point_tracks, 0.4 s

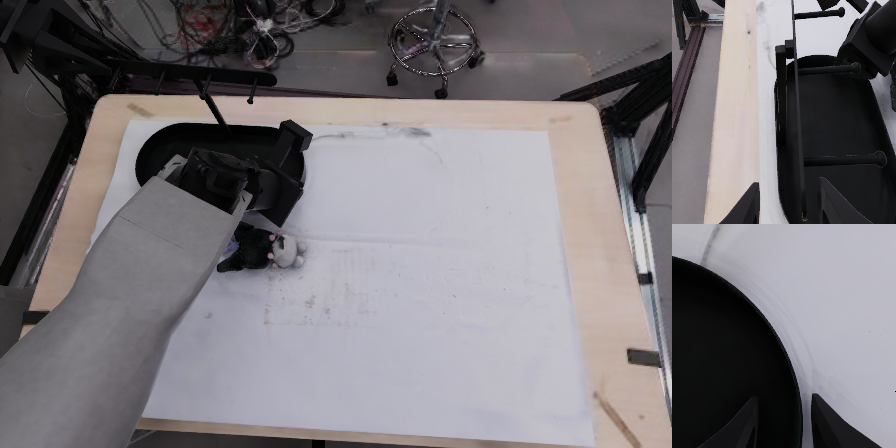R -77 -56 588, 31 -7 95, 79 57 -22, 29. L -317 -226 476, 85 26 46, -13 94 -30, 30. Camera 555, -3 -33 -94
0: (252.7, 189.2, 0.474)
1: (279.7, 183.1, 0.593)
2: (301.8, 198.9, 0.582)
10: (-8.1, 11.9, 0.422)
11: (99.5, 74.2, 0.469)
12: (111.6, 45.1, 0.484)

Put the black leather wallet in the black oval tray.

0: (251.9, 187.9, 0.468)
1: (279.4, 182.1, 0.587)
2: (302.4, 198.6, 0.576)
10: (-12.5, 11.2, 0.420)
11: (95.1, 74.8, 0.466)
12: (108.2, 45.4, 0.482)
